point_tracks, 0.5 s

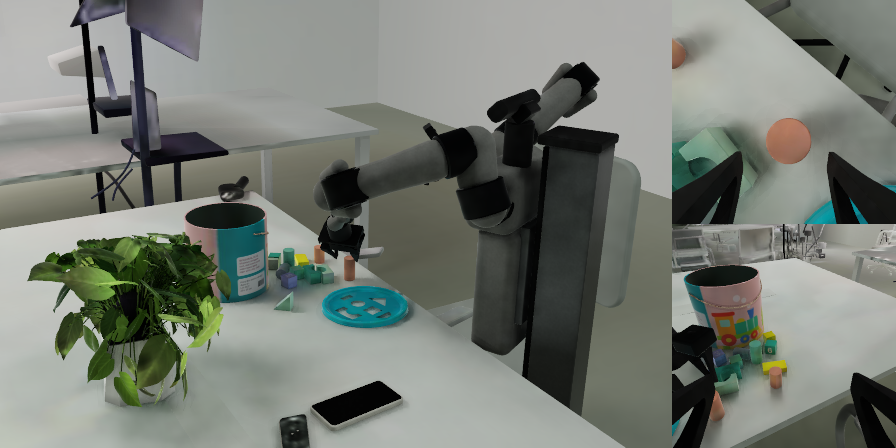R 173 -144 2119, -99 15 1, -4 -34 94, 88. L 27 81 2035, 17 65 74, 93 13 -33, 53. Camera 845, 0 -94 -34
0: (446.1, 162.7, 2.118)
1: (403.6, 175.3, 2.068)
2: (398.9, 164.2, 2.170)
10: (338.4, 225.2, 1.946)
11: (360.0, 257.9, 2.023)
12: (333.2, 253.8, 2.047)

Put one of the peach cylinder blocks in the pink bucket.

0: (446.1, 162.6, 2.118)
1: (403.7, 175.4, 2.068)
2: (398.9, 164.2, 2.171)
10: (340.8, 233.8, 1.970)
11: (362.1, 265.7, 2.047)
12: (336.2, 261.9, 2.071)
